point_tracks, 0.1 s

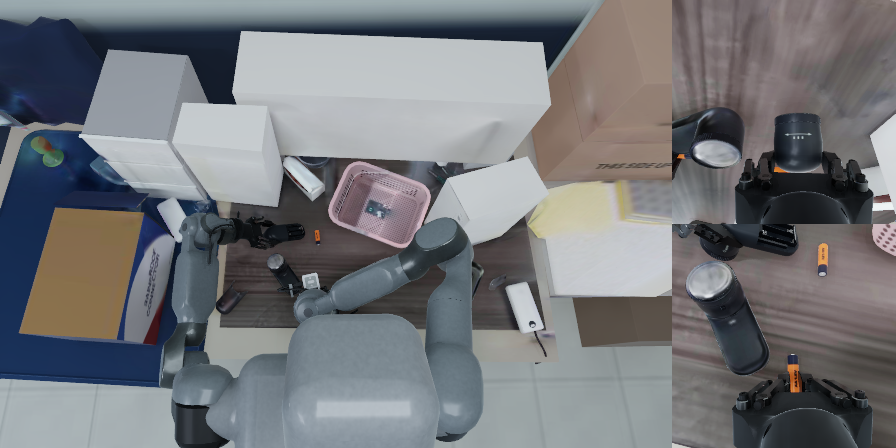R -72 213 1372, -7 2 100, 98 -21 7, 13. L -190 33 1401, 61 9 79, -28 -91 31, 58. Camera 1384, 0 -32 -95
0: (313.9, 297.1, 1.252)
1: (308.0, 292.6, 1.370)
2: (318.3, 290.3, 1.373)
10: (248.8, 231.5, 1.306)
11: (274.4, 223.2, 1.413)
12: (280.1, 245.3, 1.389)

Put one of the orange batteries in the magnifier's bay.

0: (313.8, 292.6, 1.228)
1: (308.7, 288.2, 1.346)
2: (314.9, 286.3, 1.348)
10: (248.8, 231.4, 1.306)
11: (275.9, 228.8, 1.407)
12: (278.6, 239.4, 1.395)
